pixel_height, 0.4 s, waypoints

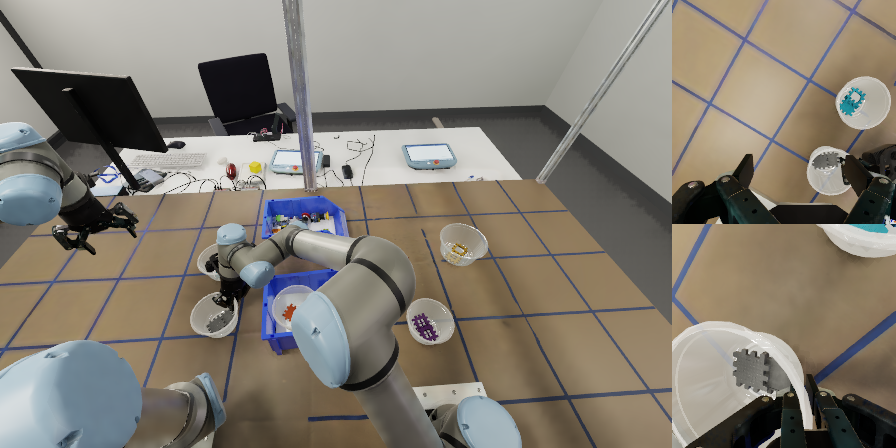R -347 861 417, -20 96 -22, 64 29 71, 12. L -568 552 438, -2 100 4, 82 0 58, 90. Camera 901, 0 74 68, 100 0 0

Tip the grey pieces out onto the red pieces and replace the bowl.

R234306039500500500494 L116244348
